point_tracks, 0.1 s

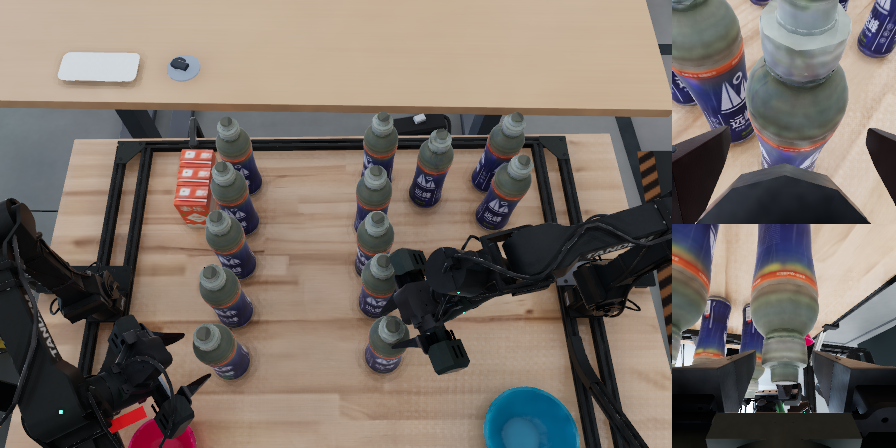R 87 159 810, -67 50 55, 31 86 -41, 50. L -230 212 835, 62 -16 77, 61 71 -35, 76. Camera 1018, -1 -42 -91
0: (455.2, 294.3, 0.745)
1: (384.9, 306.8, 0.825)
2: (401.3, 350.1, 0.796)
10: (119.0, 389.1, 0.743)
11: (206.3, 383.3, 0.818)
12: (174.7, 334.6, 0.851)

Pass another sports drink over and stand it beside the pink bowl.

0: (455.2, 294.7, 0.745)
1: (389.8, 320.0, 0.816)
2: (396.2, 336.8, 0.805)
10: (111.3, 390.4, 0.733)
11: (200.7, 385.7, 0.807)
12: (169.4, 335.4, 0.841)
